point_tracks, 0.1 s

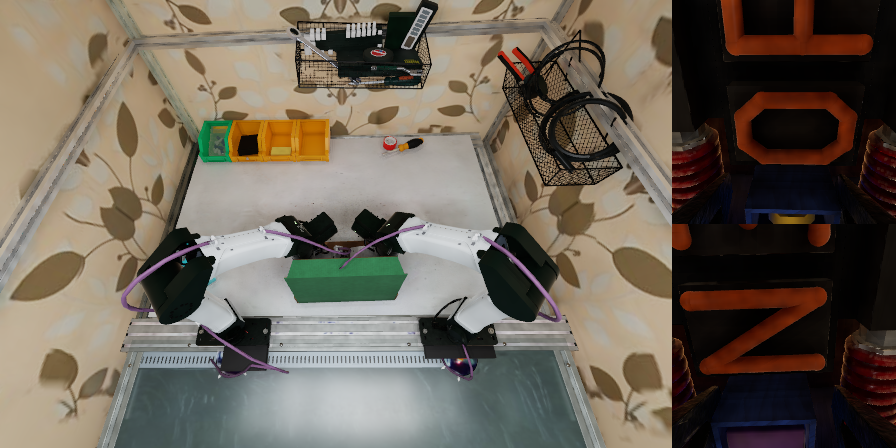R 130 127 826, 0 46 89, -1 -89 46, 55. L -76 136 828, 8 47 88, 1 88 -47, 54. Camera 840, -4 -48 -87
0: (386.6, 252.0, 0.720)
1: (381.2, 279.4, 0.809)
2: (379.1, 255.1, 0.843)
10: (303.2, 254.9, 0.722)
11: (310.1, 282.0, 0.811)
12: (310.9, 258.1, 0.845)

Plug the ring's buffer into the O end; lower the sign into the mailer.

0: (392.4, 248.7, 0.689)
1: (390.3, 279.0, 0.774)
2: (387.6, 254.5, 0.811)
10: (296.5, 251.5, 0.692)
11: (299.9, 281.4, 0.778)
12: (301.0, 256.7, 0.814)
